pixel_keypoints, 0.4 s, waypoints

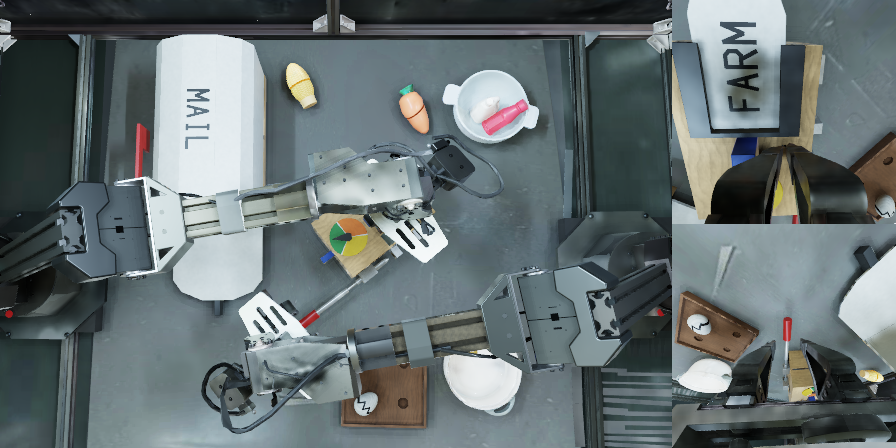R -50 156 757, 11 2 99, -63 -78 8, 35. L 75 9 743, 3 23 97, 63 75 -20, 0. Camera 851, 1 -11 -99

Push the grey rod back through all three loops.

R451678496477672497457633497 L556486509555523508547508508
